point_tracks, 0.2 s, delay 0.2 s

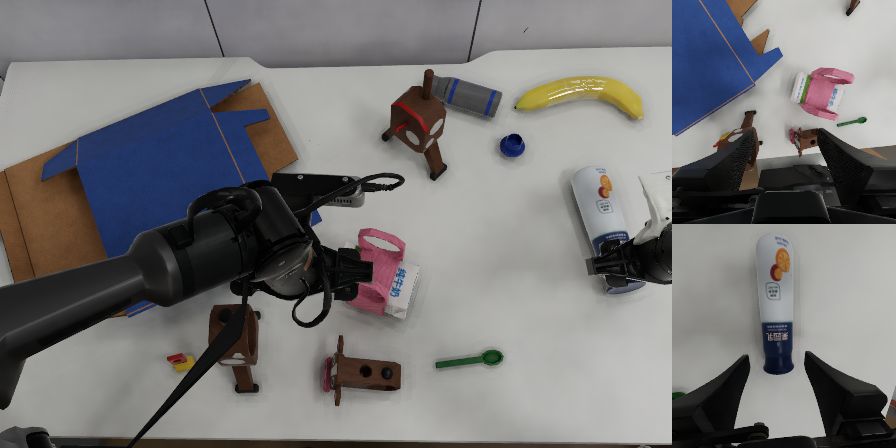R 373 46 811, 1 14 99, 99 -14 1, 69. L -37 64 727, 10 27 96, 99 4 -12, 83. Camera 851, -5 -40 -92
0: (682.1, 250.6, 0.692)
1: (597.6, 265.4, 0.810)
2: (667.0, 255.5, 0.811)
10: (284.3, 257.3, 0.612)
11: (348.3, 282.9, 0.721)
12: (258.8, 278.4, 0.733)

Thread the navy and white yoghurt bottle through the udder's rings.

0: (683.0, 255.3, 0.694)
1: (599.0, 269.7, 0.812)
2: (667.7, 260.3, 0.813)
10: (329.8, 263.3, 0.625)
11: (385.0, 291.7, 0.733)
12: (299.2, 274.1, 0.748)
